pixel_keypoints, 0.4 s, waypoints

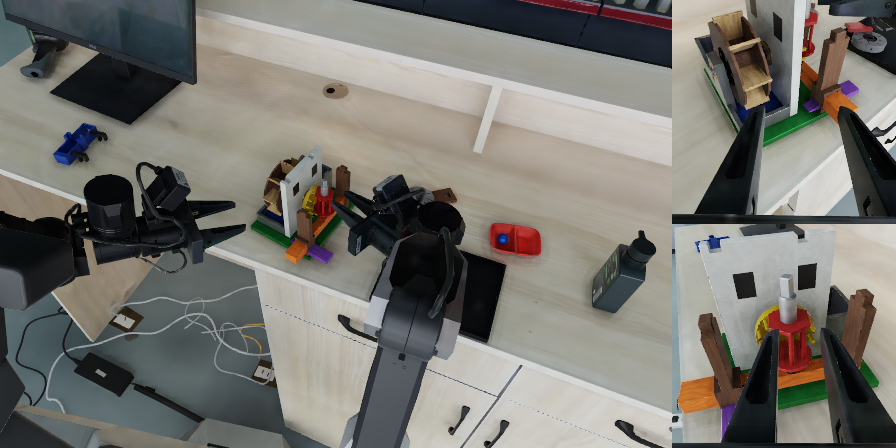R 13 -37 801, -70 -55 45, 72 -51 48, 23. L -157 -11 774, 88 -21 43, 44 70 -56, 45. Camera 704, 2 -63 -78

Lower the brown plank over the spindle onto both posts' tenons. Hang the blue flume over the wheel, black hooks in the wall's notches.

R565535490500477499524459502 L293496531379491532367452527
